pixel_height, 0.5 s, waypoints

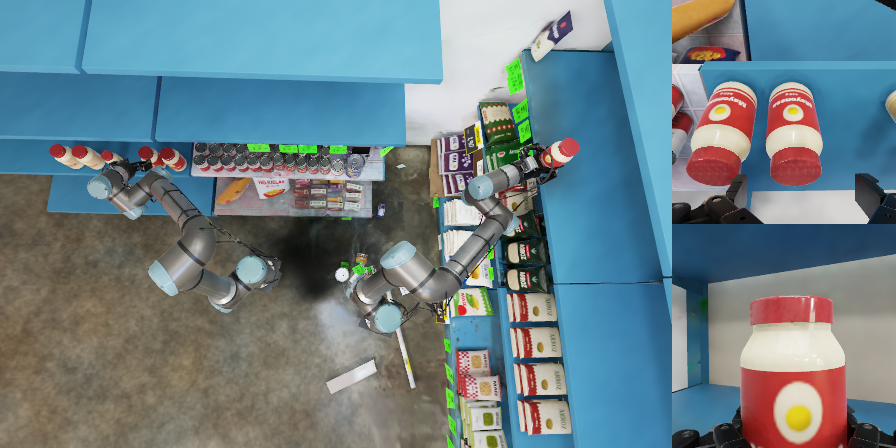R 813 1127 478, 92 1 38, 38 -1 -92, 70. L -770 1469 573, 0 76 65, -100 0 -1, 87. Camera 1656, 5 98 20, 100 -5 0

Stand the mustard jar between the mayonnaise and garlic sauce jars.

R555157535500500500460 L138161191500500500501
